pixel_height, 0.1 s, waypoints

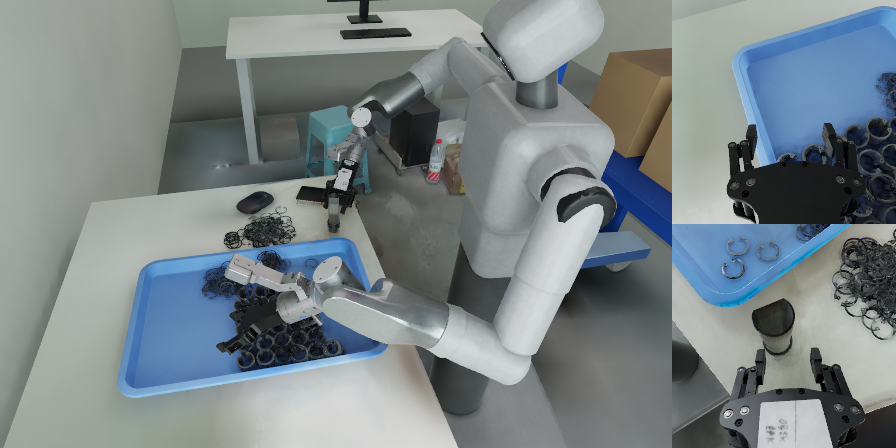R 0 751 1039, -33 70 -63, -89 -1 46, 46. L -199 695 554, -82 56 8, 13 4 99, 70. Camera 815, 0 62 79, 100 0 0

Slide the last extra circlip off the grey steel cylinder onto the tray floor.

R338210058500501499501
